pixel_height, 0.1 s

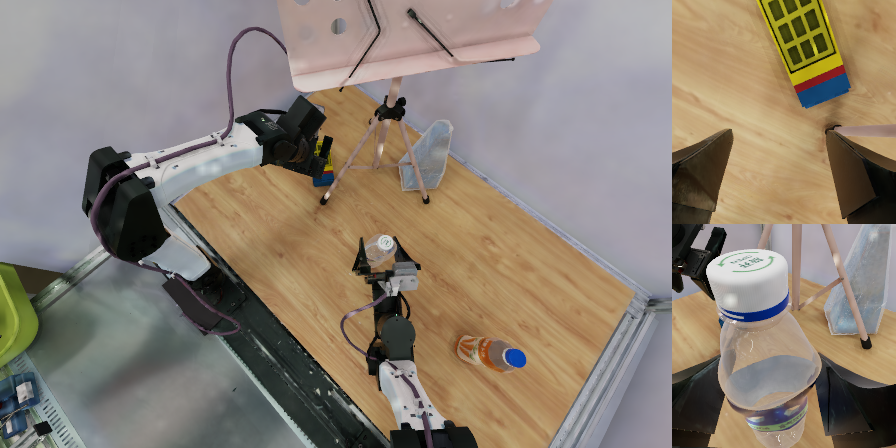R 97 595 167, -4 -14 99, 100 4 5, 69. L -90 635 391, 11 85 51, 95 6 -30, 85. Camera 750, 0 94 33, 100 0 0

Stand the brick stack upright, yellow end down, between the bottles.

R379248132494500501460 L308151088502463493501
